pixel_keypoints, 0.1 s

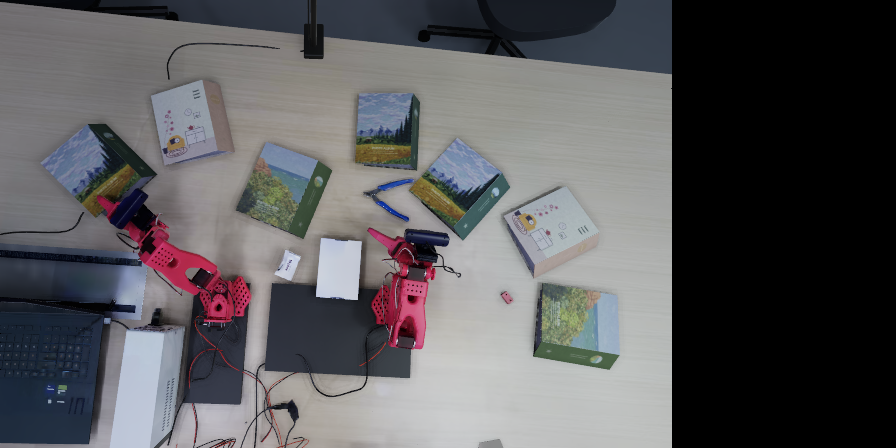R 151 39 923, 3 -32 95, 86 49 14, 115. L -506 -52 890, -81 -51 30, 19 26 95, 20. Camera 945, 5 -17 -98

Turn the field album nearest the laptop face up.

L309507504276468493270463514
